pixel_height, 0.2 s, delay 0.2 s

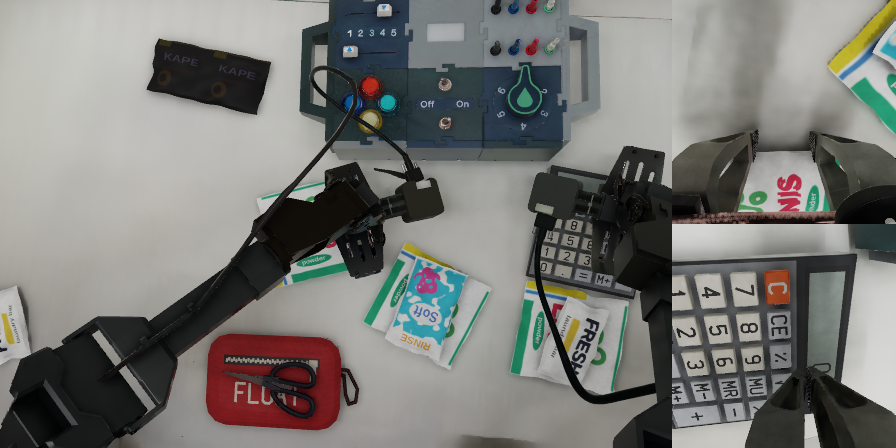R 258 795 99, 8 97 21, 23 -23 95, 0. L -74 847 75, -2 100 -3, 22 -2 -97, 47. Camera 860, -13 99 10, 99 13 0

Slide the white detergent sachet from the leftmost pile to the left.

R609205065 L332238014500508499499
